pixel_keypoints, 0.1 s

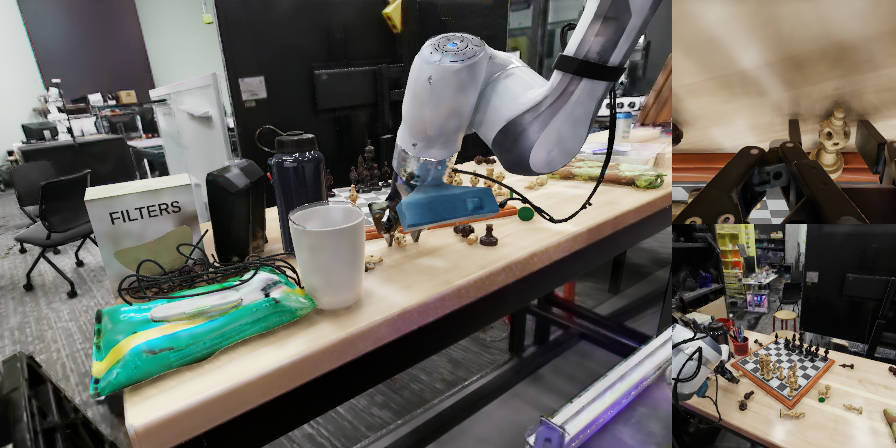R 120 24 678, -2 66 75, -97 15 -17, 45. Camera 266, -8 -94 -32

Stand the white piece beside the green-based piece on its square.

R576446501579515501548522502
